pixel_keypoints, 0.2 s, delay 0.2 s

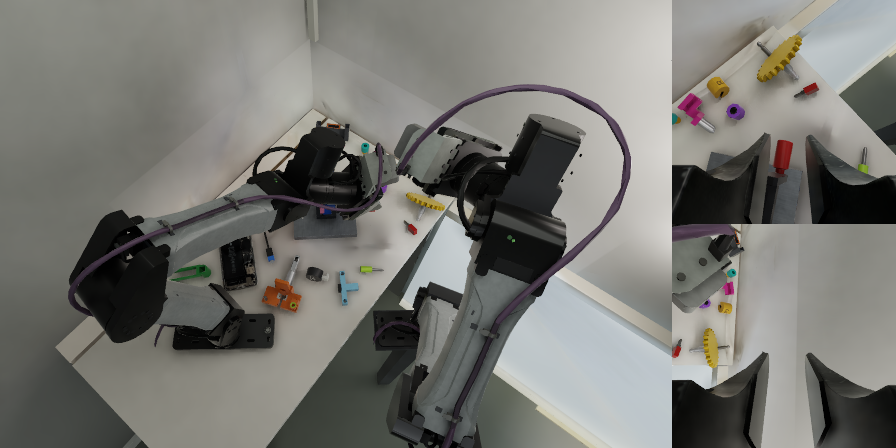R 162 -113 600, -42 -56 71, 39 -82 -42, 30. L 78 -51 792, 84 -2 54, 22 93 -31, 29. Camera 837, 1 -47 -88

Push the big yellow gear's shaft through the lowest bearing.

R664448500598412502617363498 L515456515560472536560441515
